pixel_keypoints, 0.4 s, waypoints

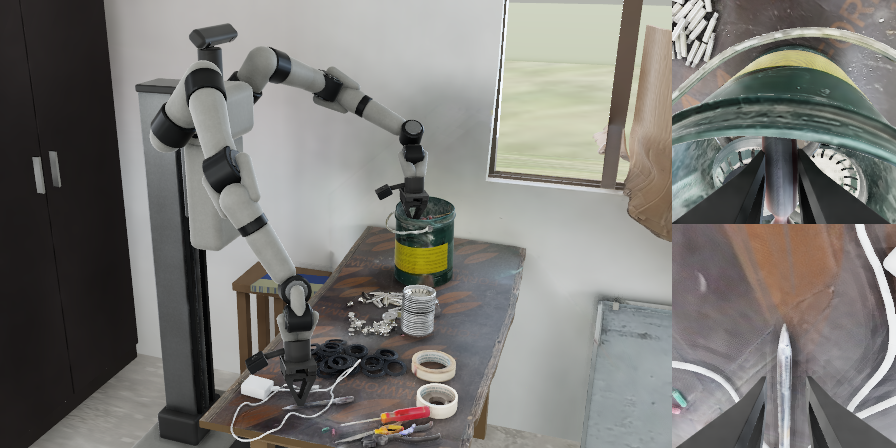R -78 372 1612, 3 98 18, -22 -17 96, 24. L 221 -9 2171, 0 94 34, -13 -34 93, 19. Camera 924, 0 -94 -34

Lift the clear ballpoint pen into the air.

R462679499466766497462752501 L578437501576495496577499505
